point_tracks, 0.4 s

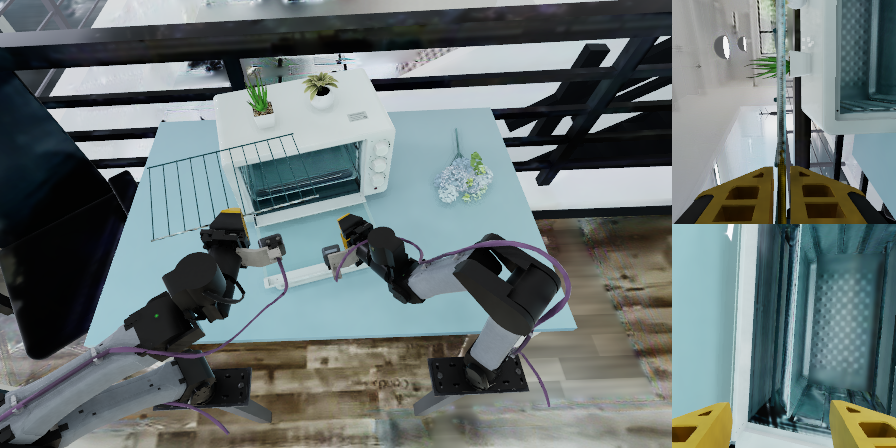R 17 11 902, -58 -49 65, -17 -71 -69, 43. L -183 -17 665, 7 -82 57, 1 57 82, 4. Camera 893, -2 -54 -84
0: (374.0, 254.4, 0.824)
1: (344.9, 236.8, 0.924)
2: (340.9, 219.2, 0.880)
10: (220.5, 273.0, 0.597)
11: (238.5, 218.4, 0.675)
12: (235.4, 210.7, 0.655)

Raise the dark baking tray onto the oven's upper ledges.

0: (358.8, 252.6, 0.817)
1: (330.7, 230.4, 0.910)
2: (328.2, 213.4, 0.865)
10: (220.8, 273.0, 0.597)
11: (238.5, 217.8, 0.673)
12: (235.9, 211.4, 0.657)
